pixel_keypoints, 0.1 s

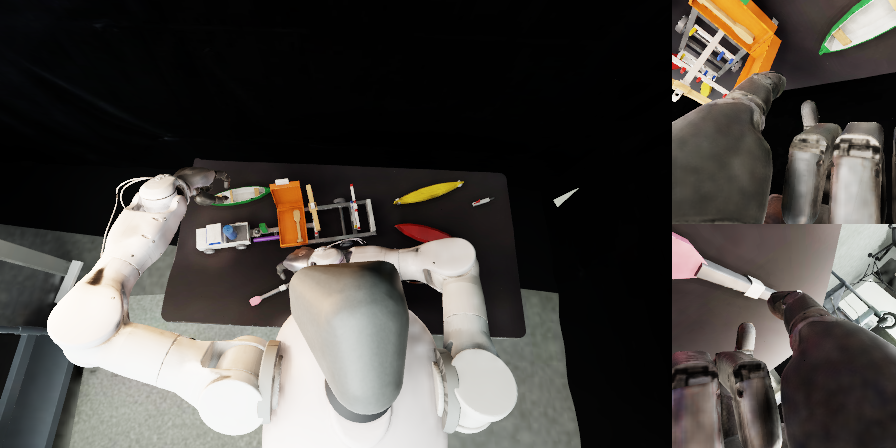R -158 186 1110, -35 66 66, 53 72 -45, 25, tips -43 -80 193, -38 -114 196, -20 -80 98, 0 -81 92, 18 -88 81. L -330 -96 1027, 34 31 89, -8 -93 35, 26, tips -42 79 190, -39 117 196, -16 79 100, 3 80 94, 21 85 83. Camera 1156, 0 -34 -94

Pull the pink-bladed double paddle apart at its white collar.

R459554504444577503453597499i500500500 L363426500391440501390465498t500501500i500499500
